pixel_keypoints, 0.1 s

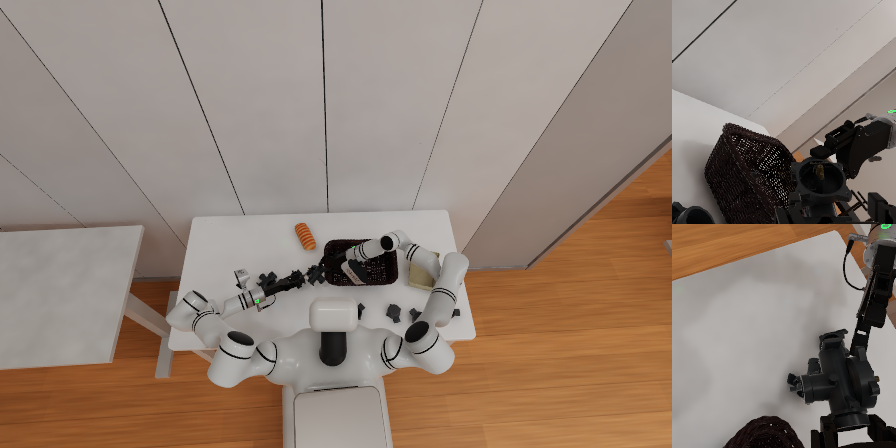R -39 160 1373, -68 33 66, -62 -74 -27, 36. L -139 202 1346, 88 -33 33, 38 8 -92, 62. Camera 1444, 0 -51 -86

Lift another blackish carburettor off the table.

R512550500491566496488560503 L433599502467584498460576505
